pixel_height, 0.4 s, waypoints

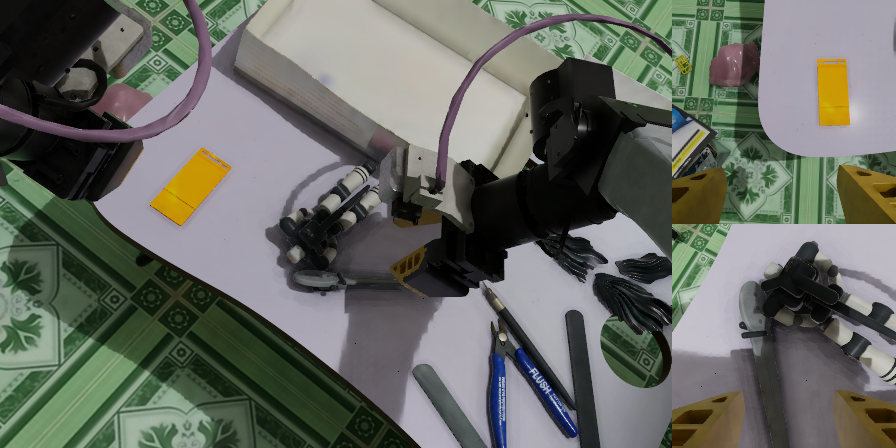R 221 610 307, -54 84 5, 10 0 100, 46. L -66 541 340, 29 83 48, 86 0 -51, 57. Camera 676, 22 86 45, 97 -25 0

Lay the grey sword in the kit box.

R391268040497481504500 L034120161500502500501
